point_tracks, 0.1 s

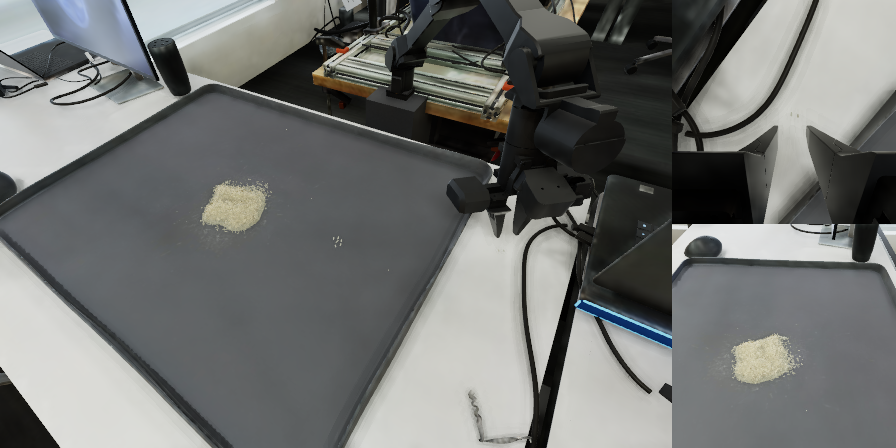R 267 7 526, 9 81 57, -99 12 -1, 26. Camera 457, -7 -66 -75
0: (524.5, 157.4, 0.457)
1: (521.6, 227.0, 0.526)
2: (492.6, 230.6, 0.525)

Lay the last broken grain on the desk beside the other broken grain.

0: (528.0, 146.5, 0.445)
1: (538.2, 217.6, 0.514)
2: (481.3, 224.7, 0.513)
